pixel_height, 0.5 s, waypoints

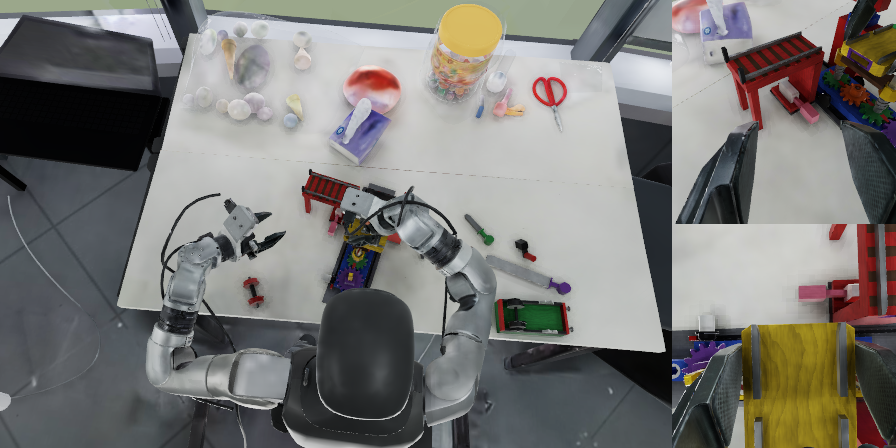R 56 873 358, -50 85 15, 33 3 94, 60. L -110 835 348, 74 38 56, 61 0 -79, 45. Camera 993, 2 92 39, 100 -2 0

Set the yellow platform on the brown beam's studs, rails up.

R354226116502500499486 L274225159500501500501
